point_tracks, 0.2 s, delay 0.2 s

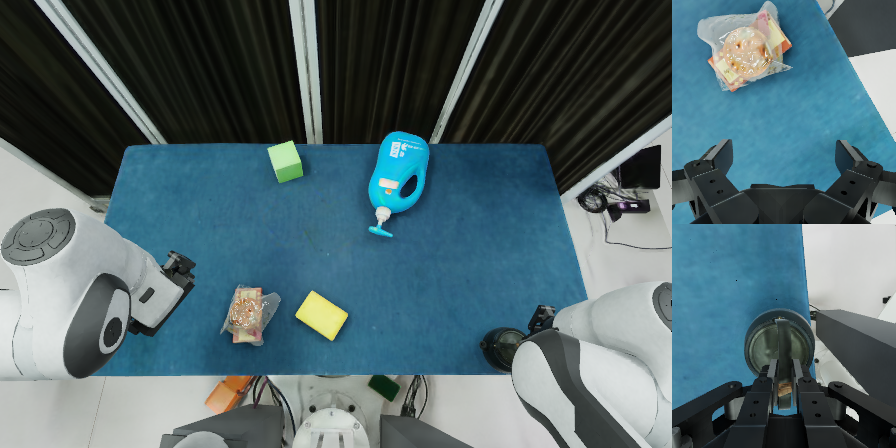R 359 230 664, -1 42 91, -12 90 -42, 11. L -304 140 664, -1 39 92, -55 77 -33, 85. Camera 835, 0 -39 -92
0: (568.1, 339.5, 0.555)
1: (528.7, 339.2, 0.671)
2: (530.4, 356.6, 0.658)
10: (140.3, 283.8, 0.554)
11: (152.2, 323.4, 0.647)
12: (191.7, 276.2, 0.682)

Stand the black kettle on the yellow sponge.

0: (544.9, 327.2, 0.509)
1: (507.0, 330.1, 0.623)
2: (507.7, 342.1, 0.615)
10: (140.3, 283.8, 0.554)
11: (152.2, 323.4, 0.647)
12: (191.6, 276.2, 0.682)
